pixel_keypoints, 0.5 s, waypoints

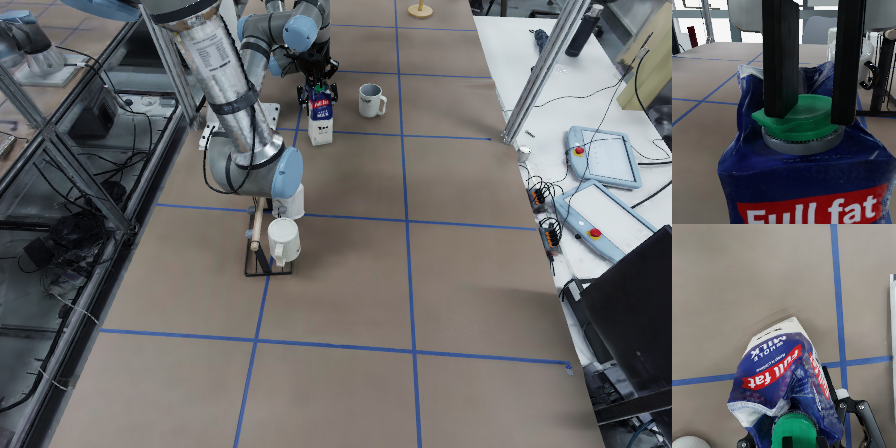R -58 -463 1183, -2 43 90, -98 -18 6, 19. L -57 -391 1270, 12 98 -13, -99 11 -8, 77. Camera 916, 0 -57 -82

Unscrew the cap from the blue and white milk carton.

R480242497485290497479289496 L479288500471337500495333500
